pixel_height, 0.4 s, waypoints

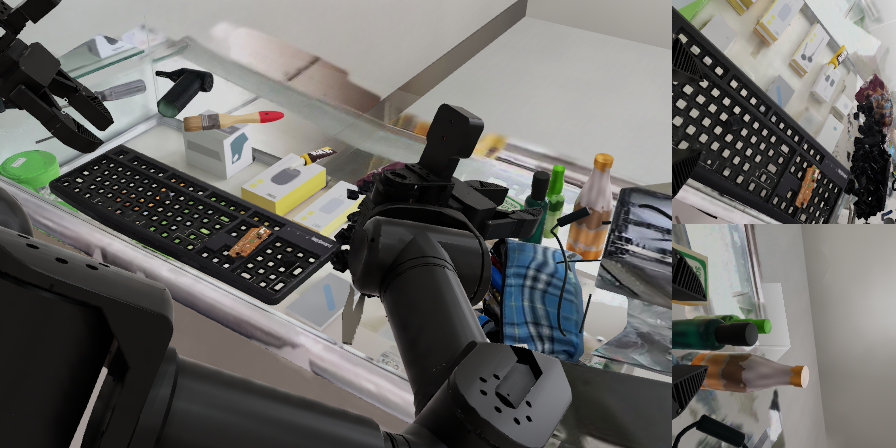R 231 581 828, 75 34 56, 59 1 -80, 51. L -328 555 966, 66 75 0, 0 0 -100, 54. Camera 667, 0 59 81, 100 0 0

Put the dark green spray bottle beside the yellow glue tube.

R534207074500501500499 L099134112500500500501
